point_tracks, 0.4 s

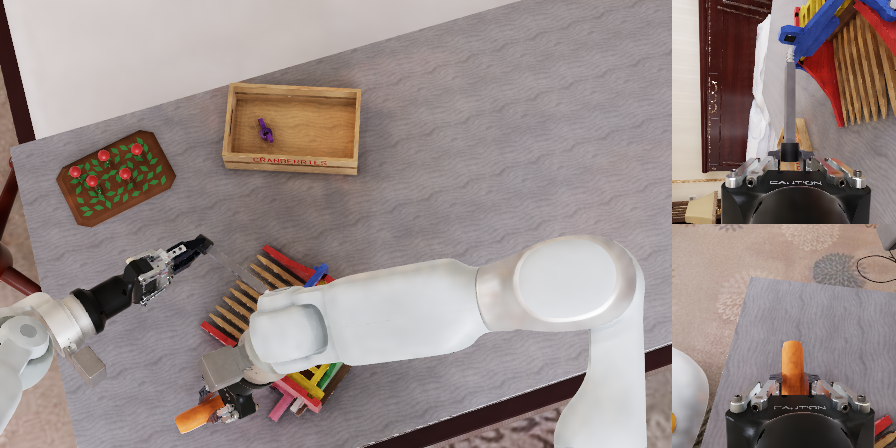R -185 268 1291, -45 49 75, -44 -85 29, 27. L -200 33 1308, 77 -47 43, -16 51 85, 23. Camera 1458, 0 -33 -95
0: (237.5, 380.5, 1.201)
1: (213.5, 425.7, 1.284)
2: (200.3, 396.0, 1.298)
10: (126.9, 288.3, 1.256)
11: (198.1, 253.7, 1.326)
12: (199.0, 239.3, 1.290)

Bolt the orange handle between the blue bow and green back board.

0: (250.4, 368.4, 1.184)
1: (217.9, 408.1, 1.267)
2: (213.6, 394.9, 1.274)
10: (126.9, 288.5, 1.256)
11: (198.4, 250.0, 1.317)
12: (198.8, 243.3, 1.300)
